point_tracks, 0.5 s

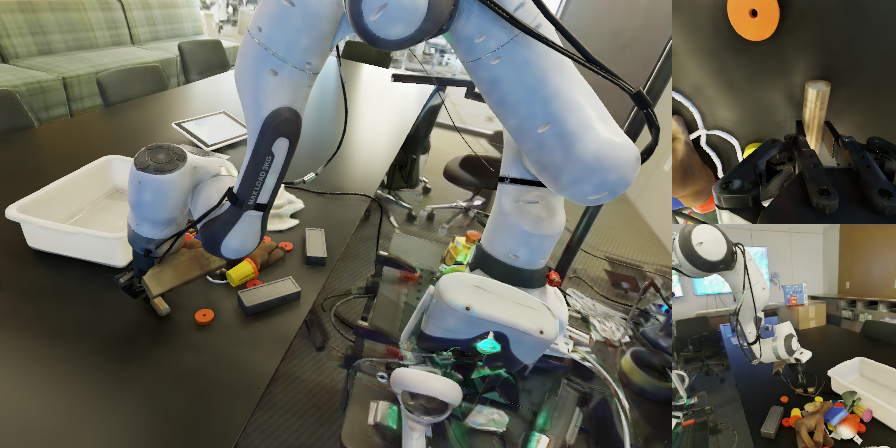R -364 138 789, -34 68 65, -67 31 -67, 21. Camera 604, 14 -84 -52
0: (155.8, 255.5, 0.711)
1: (163.3, 289.1, 0.803)
2: (142.8, 298.0, 0.775)

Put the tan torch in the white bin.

0: (152.2, 219.9, 0.673)
1: (155.2, 261.5, 0.758)
2: (144.5, 265.5, 0.744)
